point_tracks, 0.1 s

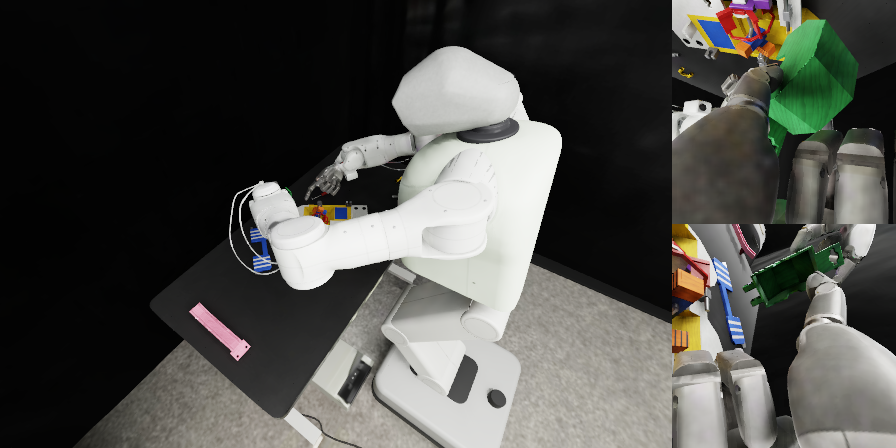R -77 -122 1186, -33 73 -60, 45 -44 -78, 92, tips -62 -46 199, -62 -158 197, -24 -79 96, -4 -83 91, 16 -88 80. L -189 -69 1063, 15 42 90, -68 -61 40, 50, tips -49 66 199, -49 127 200, -25 76 100, -5 79 94, 14 83 85. Camera 935, 0 -67 -74
0: (326.9, 173.7, 1.258)
1: (311.0, 200.1, 1.230)
2: (322.3, 185.4, 1.142)
3: (-0.062, -0.046, 0.199)
4: (-0.062, -0.158, 0.197)
5: (-0.024, -0.079, 0.096)
6: (-0.004, -0.083, 0.091)
7: (0.016, -0.088, 0.080)
10: (270.8, 186.4, 0.956)
11: (276.4, 198.7, 1.077)
12: (288.6, 210.3, 1.049)
13: (-0.049, 0.066, 0.199)
14: (-0.049, 0.127, 0.200)
15: (-0.025, 0.076, 0.100)
16: (-0.005, 0.079, 0.094)
17: (0.014, 0.083, 0.085)

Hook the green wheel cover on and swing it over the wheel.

0: (327.0, 173.8, 1.258)
1: (310.9, 200.3, 1.231)
2: (322.5, 185.2, 1.141)
3: (-0.061, -0.047, 0.199)
10: (276.5, 183.4, 0.964)
11: (282.1, 198.2, 1.081)
12: (290.5, 208.0, 1.058)
